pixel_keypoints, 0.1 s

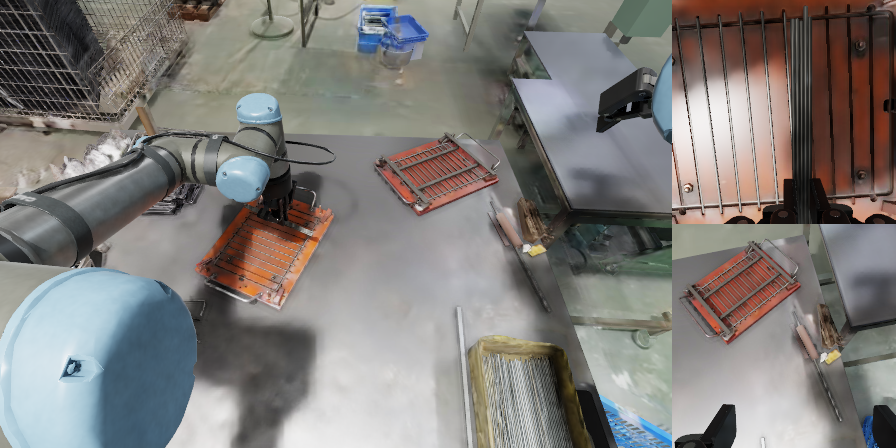R 394 -121 443, 11 15 98, 97 20 -14, 88. L -134 -13 837, 0 60 80, 46 -71 53, 12. Camera 768, 0 -60 -80

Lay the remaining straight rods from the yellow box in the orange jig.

R877284500755353500844372500 L434451559443493548439502556
